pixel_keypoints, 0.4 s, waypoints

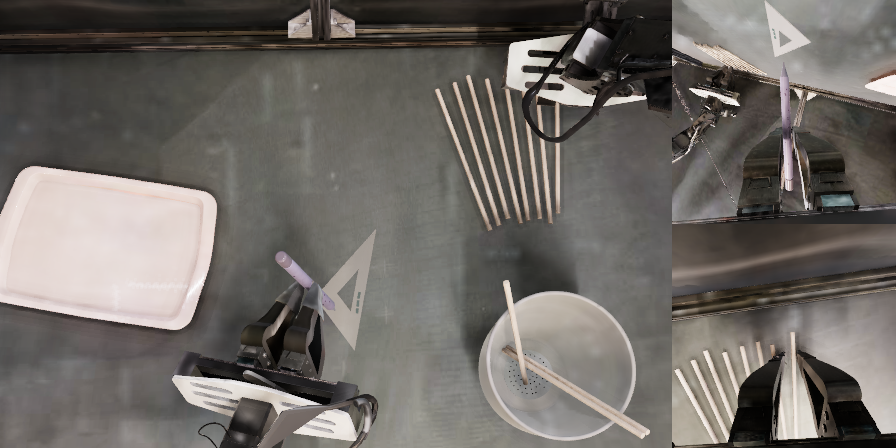R 243 -148 766, 3 -8 100, 100 9 -2, 10. L -25 60 600, 29 -72 63, -94 -8 34, 9. Camera 703, 0 -29 -96

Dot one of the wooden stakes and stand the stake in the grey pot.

R757275500710297500729299500 L421791500461603497482607502
